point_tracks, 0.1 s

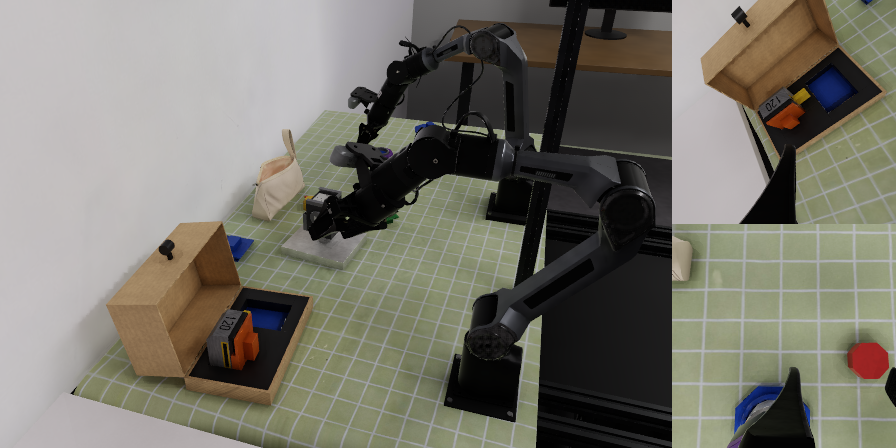R 79 -231 1650, -41 69 59, 34 -48 81, 66. L -6 9 934, -68 46 57, 64 -2 77, 69. Camera 745, 0 -86 -52
0: (384.7, 104.6, 1.579)
1: (359.7, 145.9, 1.615)
2: (369.2, 134.4, 1.684)
10: (388.6, 192.0, 0.866)
11: (350.0, 229.3, 0.968)
12: (313.4, 230.7, 0.900)

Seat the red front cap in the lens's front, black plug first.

0: (382.4, 101.4, 1.605)
1: (361.6, 144.2, 1.641)
2: (370.1, 132.5, 1.709)
10: (388.5, 191.9, 0.866)
11: (350.0, 229.2, 0.968)
12: (313.3, 230.6, 0.900)
